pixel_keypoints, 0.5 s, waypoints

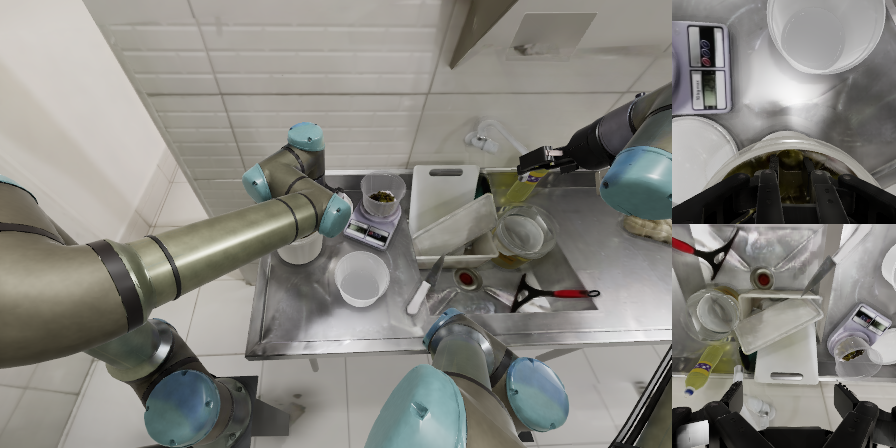R 427 -113 588, -1 12 99, -100 4 -2, 88. L -64 2 832, 0 60 80, -47 70 -53, 25. Camera 828, 0 -60 -80

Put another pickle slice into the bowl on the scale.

L477436443476488452482475448
